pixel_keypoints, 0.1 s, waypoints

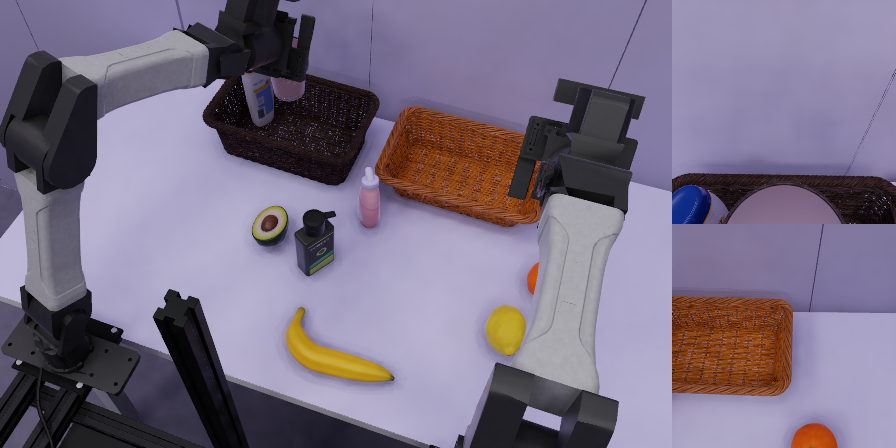R 286 -37 883, 25 -20 95, 95 26 -19, 74. L -85 -269 1139, 31 -36 88, 93 28 -21, 66. Camera 982, -1 -59 -81

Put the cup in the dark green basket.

R726483500684444500756471500 L445306587481293584458284576
